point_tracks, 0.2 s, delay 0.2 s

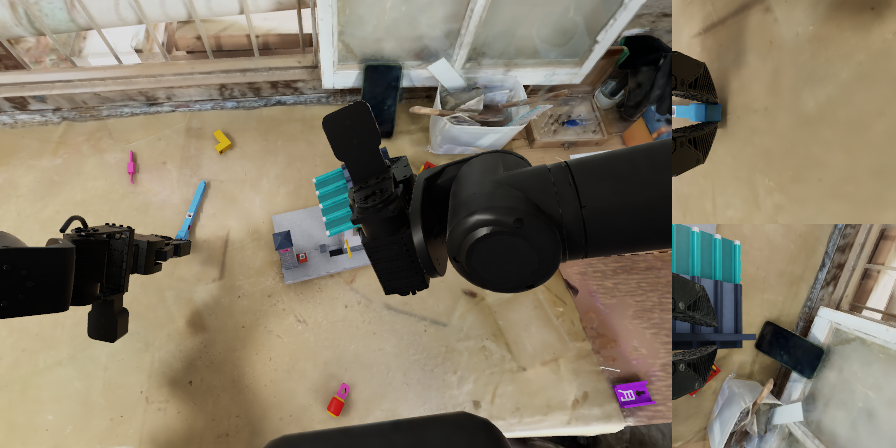R 70 -84 573, 6 -41 91, 91 -35 -22, 19. L -315 37 751, 9 -7 99, -98 -16 8, 18. Camera 718, 0 -40 -91
0: (386.6, 195.9, 0.464)
1: (370.1, 173.7, 0.577)
2: (394.0, 164.0, 0.568)
10: (142.4, 250.9, 0.631)
11: (169.6, 241.0, 0.752)
12: (187.5, 244.1, 0.749)

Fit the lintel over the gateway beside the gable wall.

0: (386.5, 196.1, 0.464)
1: (370.2, 173.7, 0.577)
2: (394.0, 164.0, 0.568)
10: (131.5, 236.7, 0.596)
11: (168.0, 230.9, 0.716)
12: (178.7, 234.1, 0.714)
